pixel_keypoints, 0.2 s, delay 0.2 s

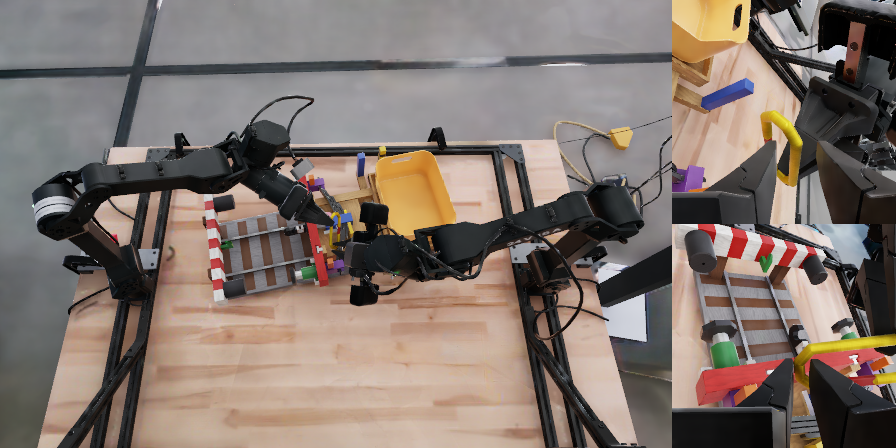R 5 47 868, -76 -11 64, 12 -99 -3, 8. L -17 -5 859, 84 53 14, 9 13 -99, 21. Camera 1017, -1 -43 -90

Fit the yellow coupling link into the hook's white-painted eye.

R554551500502544500503528500 L440447501494499504492496498
